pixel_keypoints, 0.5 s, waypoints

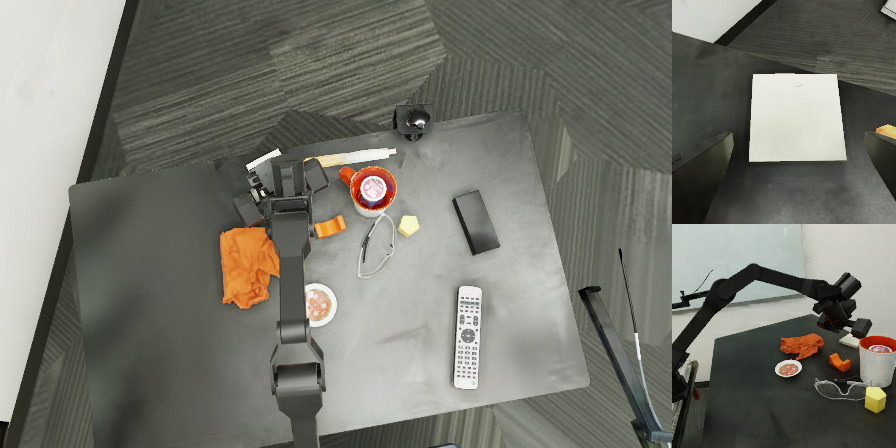R -126 -88 1198, -28 -39 88, 88 -47 7, 86. Camera 1211, -1 -17 -99

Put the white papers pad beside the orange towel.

R446454530413443528457407527
